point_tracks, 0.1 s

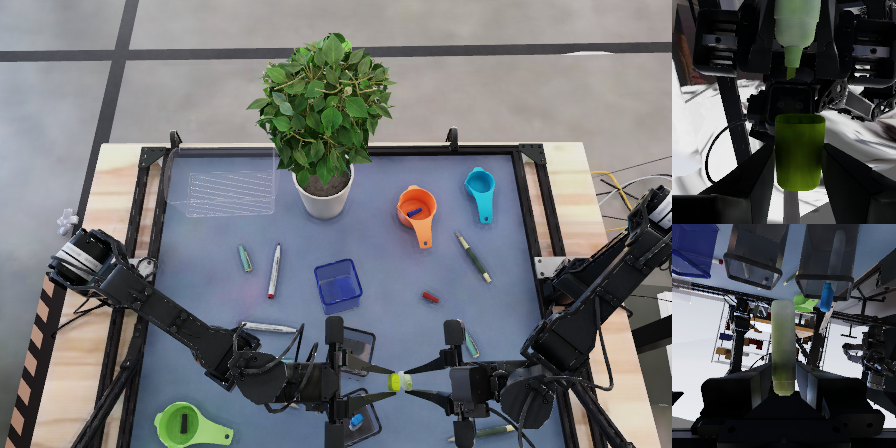R 122 253 780, -93 13 34, 5 97 -23, 24. L 73 229 705, 100 0 1, 0 -96 30, 24. Camera 1035, 1 -41 -91
0: (490.1, 380.1, 0.740)
1: (411.1, 367.4, 0.785)
2: (413.5, 396.3, 0.775)
10: (303.4, 382.5, 0.704)
11: (385.9, 366.6, 0.712)
12: (386.9, 398.6, 0.699)

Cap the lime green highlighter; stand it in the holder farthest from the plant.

0: (487.5, 381.6, 0.737)
1: (408.7, 375.8, 0.778)
2: (409.4, 389.0, 0.772)
10: (304.8, 384.0, 0.701)
11: (387.7, 376.3, 0.706)
12: (388.2, 390.8, 0.700)
